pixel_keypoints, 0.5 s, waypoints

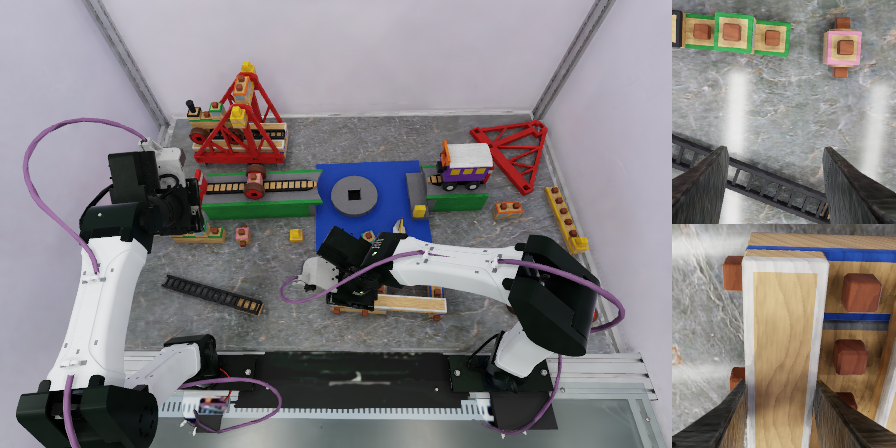R 47 165 821, -29 45 85, 8 -87 48, 31. L -300 -9 761, -1 -18 98, 100 -6 0, 45. Camera 850, -3 -49 -87

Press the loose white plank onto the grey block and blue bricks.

R542590522522630522522601518 L329511500371492500338495500
